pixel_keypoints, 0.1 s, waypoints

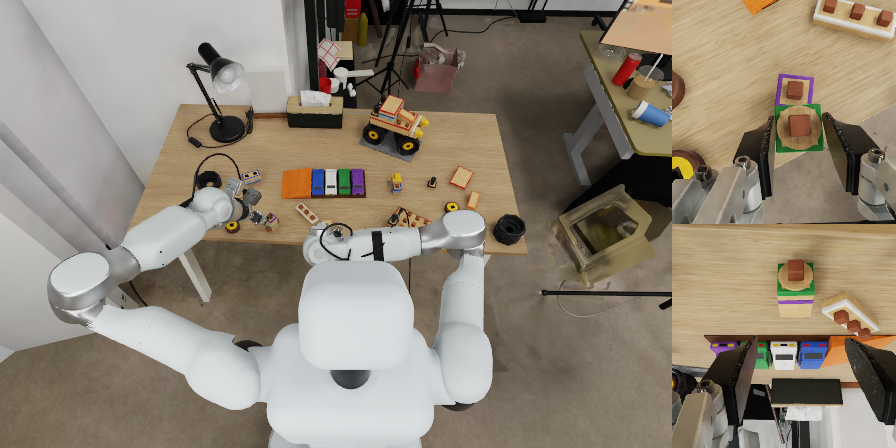R -32 13 1294, 0 -21 98, -100 1 0, 59. L -243 -20 1294, 25 11 96, 88 38 -27, 30. Camera 1177, -1 -55 -84

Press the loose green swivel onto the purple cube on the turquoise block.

R490519500501506500481506500 L410481497432491498423485496
